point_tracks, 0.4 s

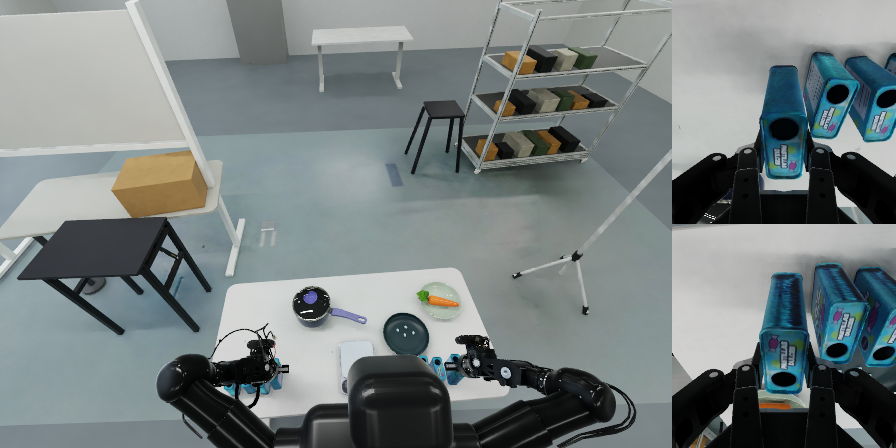R 449 528 1089, 4 46 89, -100 2 3, 37. L -229 543 1089, 2 46 89, -100 6 -1, 36. Camera 1296, -3 -69 -73
0: (469.1, 365.7, 0.983)
1: (465.0, 366.8, 1.088)
2: (449.5, 366.8, 1.090)
10: (266.6, 370.1, 0.983)
11: (266.4, 371.2, 1.089)
12: (281.7, 370.3, 1.089)

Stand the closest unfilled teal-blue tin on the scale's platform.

0: (467.9, 366.9, 0.992)
1: (458.9, 367.8, 1.099)
2: (453.5, 367.8, 1.099)
10: (271.4, 368.7, 0.985)
11: (276.5, 369.4, 1.092)
12: (281.8, 369.6, 1.091)
